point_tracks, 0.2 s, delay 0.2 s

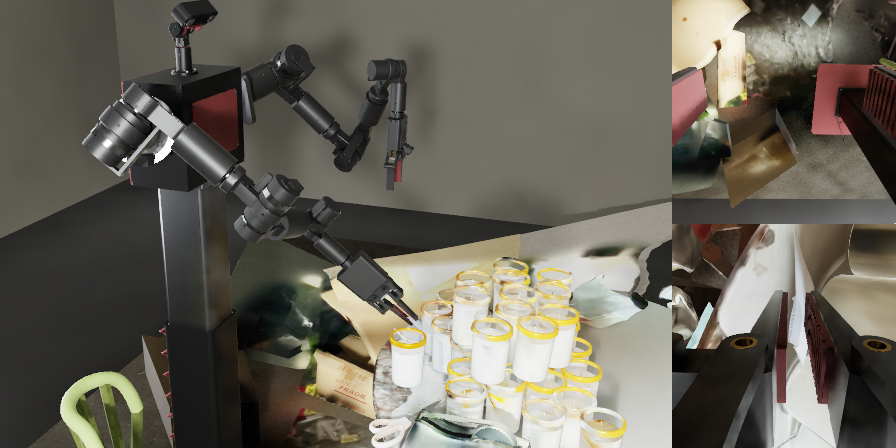R 195 244 2016, 74 65 18, 67 -68 -30, 10. L 179 -117 2383, -3 94 33, -30 31 -90, 86. Camera 959, 0 -94 -34
0: (376.9, 288.3, 1.994)
1: (406.3, 321.0, 2.020)
2: (414.4, 313.5, 2.011)
10: (395.8, 148.4, 2.344)
11: (389.6, 190.8, 2.336)
12: (397.7, 181.8, 2.431)

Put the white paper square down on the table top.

0: (378.3, 288.3, 1.993)
1: (405.7, 322.4, 2.021)
2: (414.2, 315.5, 2.012)
